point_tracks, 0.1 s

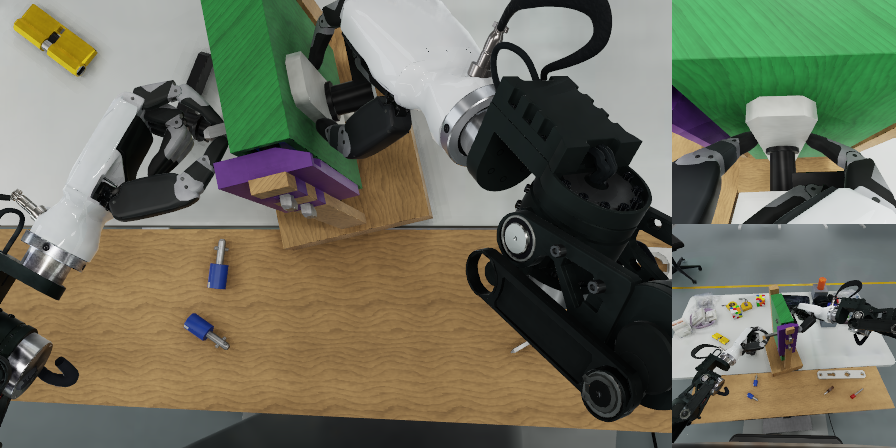R -14 -99 630, -56 19 81, -17 -98 11, 37, tips -3 106 205, -4 164 212, -13 120 143, -34 125 144, -52 130 146. L -90 -74 676, 98 -18 -12, -16 -98 15, 9, tips 11 121 203, 12 151 207, 20 119 144, 41 125 145, 59 131 146. Camera 859, -21 -8 -97
0: (421.0, 32.1, 0.533)
1: (324.2, 128.7, 0.626)
2: (311.7, 55.4, 0.633)
3: (-0.003, 0.106, 0.205)
4: (-0.004, 0.164, 0.212)
5: (-0.013, 0.120, 0.143)
6: (-0.034, 0.125, 0.144)
7: (-0.052, 0.130, 0.146)
10: (83.2, 160.1, 0.690)
11: (221.2, 114.4, 0.678)
12: (226.4, 149.1, 0.674)
13: (0.011, 0.121, 0.203)
14: (0.012, 0.151, 0.207)
15: (0.020, 0.119, 0.144)
16: (0.041, 0.125, 0.145)
17: (0.059, 0.131, 0.146)

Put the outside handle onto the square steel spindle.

0: (421.1, 32.0, 0.533)
1: (320.2, 104.7, 0.629)
2: (315.8, 79.0, 0.631)
4: (-0.004, 0.164, 0.211)
10: (89.8, 157.6, 0.689)
11: (229.2, 117.7, 0.677)
12: (232.8, 141.6, 0.674)
14: (0.012, 0.152, 0.207)
